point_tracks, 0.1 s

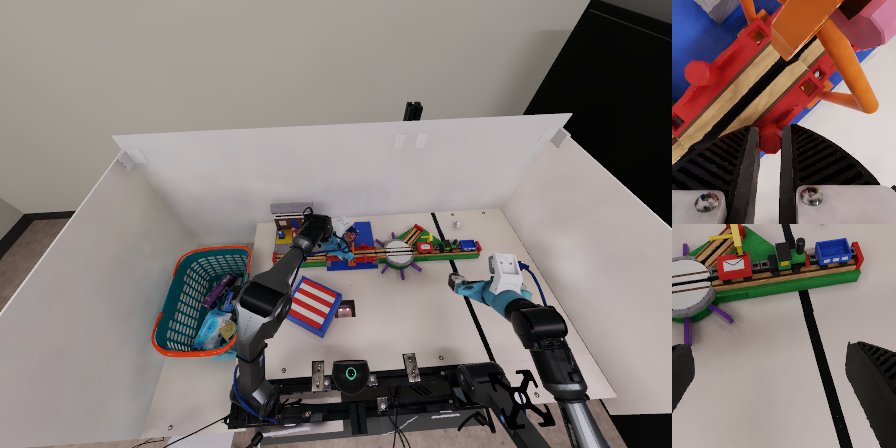R 379 150 690, 8 -13 99, 99 8 -7, 89. L 11 110 904, 26 45 86, 74 47 -48, 11. Camera 866, -1 -62 -79
0: (499.7, 297.2, 0.571)
1: (454.5, 277.2, 0.694)
2: (496.0, 280.9, 0.686)
10: (329.4, 242.0, 0.801)
11: (342.4, 257.3, 0.896)
12: (335.8, 252.6, 0.911)

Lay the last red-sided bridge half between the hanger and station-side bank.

0: (499.8, 297.2, 0.571)
1: (454.5, 277.2, 0.693)
2: (496.3, 280.9, 0.686)
10: (328.7, 243.0, 0.803)
11: (341.2, 256.6, 0.901)
12: (337.1, 253.7, 0.911)
